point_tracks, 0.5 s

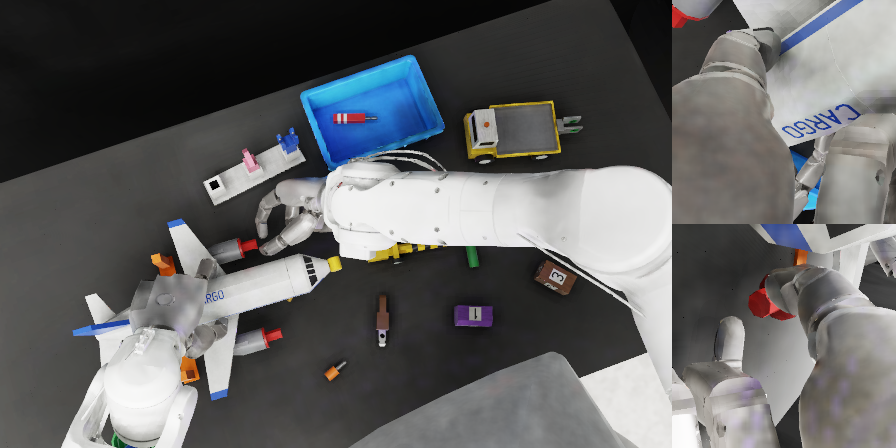R -108 26 964, -56 69 46, 13 62 -77, 26, tips -41 -82 195, -38 -113 194, -19 -80 96, 0 -82 92, 20 -88 81. L -175 111 902, 13 16 98, -30 -93 20, 53, tips -48 71 199, -48 136 200, -17 78 100, 1 80 93, 21 83 84. Camera 998, 0 -20 -98
0: (307.7, 184.7, 0.908)
1: (264.1, 231.9, 0.981)
2: (265.5, 251.5, 0.946)
3: (-0.041, -0.082, 0.195)
4: (-0.038, -0.113, 0.194)
5: (-0.019, -0.080, 0.096)
6: (0.000, -0.082, 0.092)
7: (0.020, -0.088, 0.081)
10: (180.9, 298.5, 0.785)
11: (205.6, 278.0, 0.910)
12: (219.0, 327.7, 0.895)
13: (-0.048, 0.071, 0.199)
14: (-0.048, 0.136, 0.200)
15: (-0.017, 0.078, 0.100)
16: (0.001, 0.080, 0.093)
17: (0.021, 0.083, 0.084)

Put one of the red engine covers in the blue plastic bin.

0: (301.1, 186.5, 0.909)
1: (258.1, 233.5, 0.983)
2: (259.2, 254.0, 0.945)
4: (-0.038, -0.112, 0.194)
10: (180.8, 298.4, 0.785)
11: (209.5, 292.5, 0.905)
12: (215.0, 312.7, 0.900)
